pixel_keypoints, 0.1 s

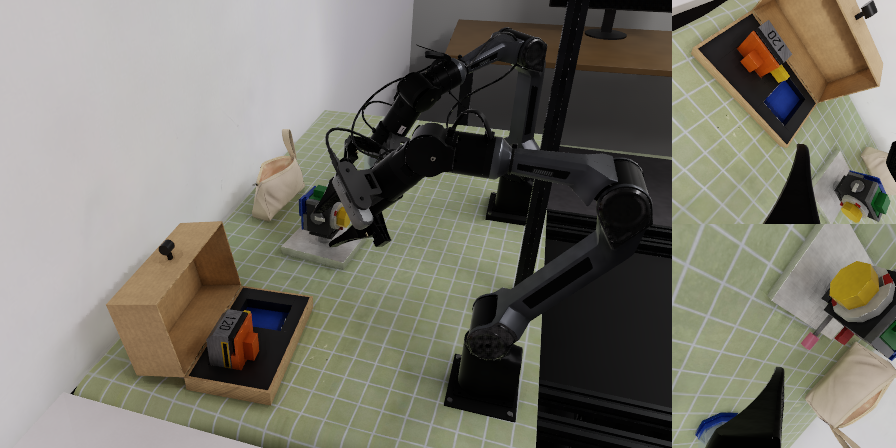R 60 -105 1300, -42 70 58, -89 -21 -40, 86. L -10 1 937, -71 50 50, -42 -87 27, 53. Camera 745, 0 -86 -52

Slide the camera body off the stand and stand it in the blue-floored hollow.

R554365488544430499502420482 L551441500483469501504534499
